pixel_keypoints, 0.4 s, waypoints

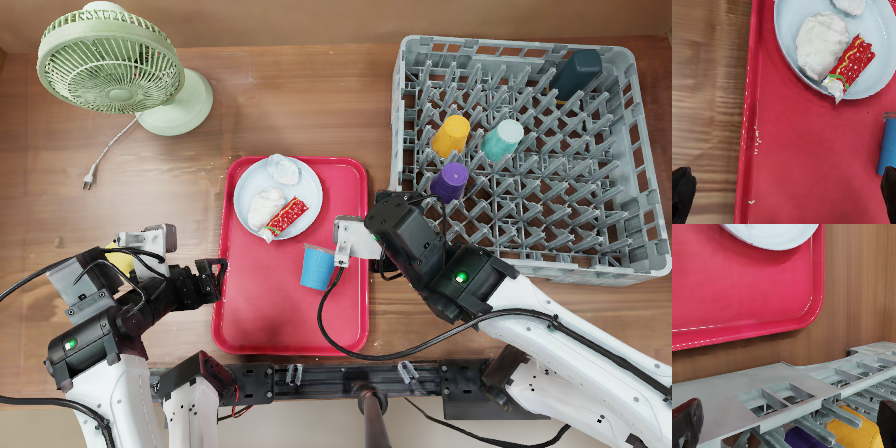R 75 -9 652, -22 -37 90, 5 -93 -37, 83. L -231 74 649, 26 -31 91, 94 -15 -32, 93. Camera 783, -1 -30 -96

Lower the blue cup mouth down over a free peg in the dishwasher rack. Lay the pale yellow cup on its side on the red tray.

R536563485537552493503480495 L290656537360569519299573501
